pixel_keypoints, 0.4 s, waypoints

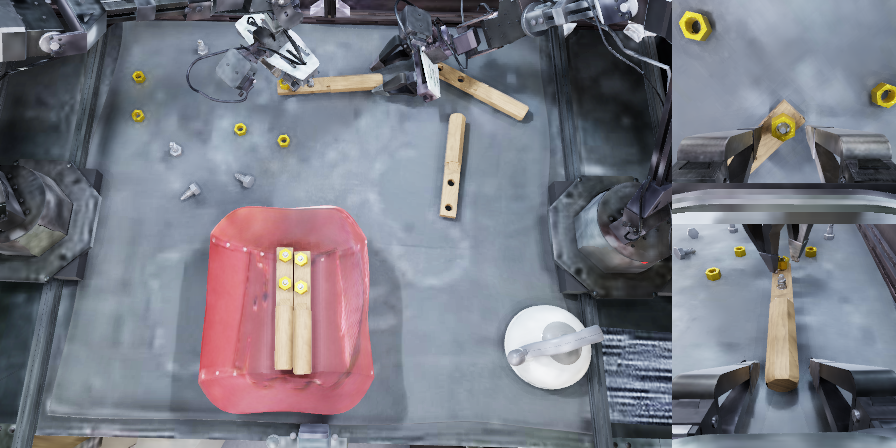R 73 -263 932, -85 22 48, -7 -95 31, 40. L -89 -257 918, -2 33 94, -74 -64 21, 34. Camera 831, 0 -30 -95

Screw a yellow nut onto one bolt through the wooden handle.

R603245501542302500539264499 L444215497439269498462298497
